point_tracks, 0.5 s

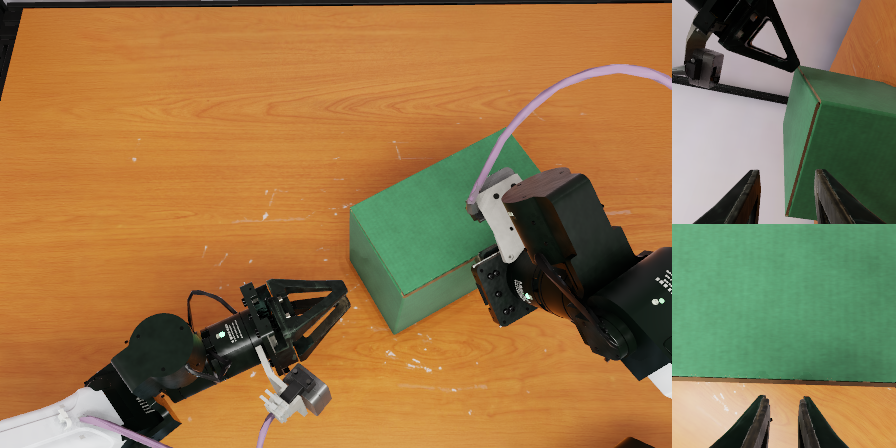R 166 39 697, -23 -9 97, 88 -45 16, 17. L 1 78 687, 90 -40 16, 10 56 82, 29. Camera 850, -2 -40 -92
0: (553.1, 279.3, 0.581)
1: (476.7, 268.5, 0.694)
2: (505.9, 252.5, 0.701)
10: (230.5, 346.6, 0.668)
11: (338.8, 308.6, 0.708)
12: (334.3, 286.9, 0.667)

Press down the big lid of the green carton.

0: (616.9, 328.5, 0.515)
1: (500.9, 288.9, 0.618)
2: (552.8, 259.6, 0.628)
10: (230.3, 343.8, 0.665)
11: (338.8, 304.1, 0.704)
12: (333.6, 282.4, 0.663)
